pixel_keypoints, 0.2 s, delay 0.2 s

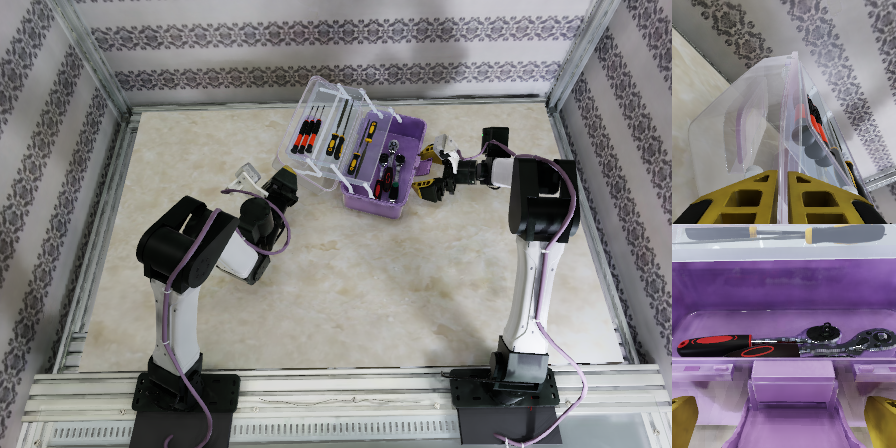R 198 -127 1125, -92 -7 39, 27 -83 49, 84. L -109 -117 1036, 24 -84 49, 52 -32 -79, 2. Camera 965, -2 -49 -87

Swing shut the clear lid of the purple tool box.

R634422501577448499586395502 L446485463466415468461417460
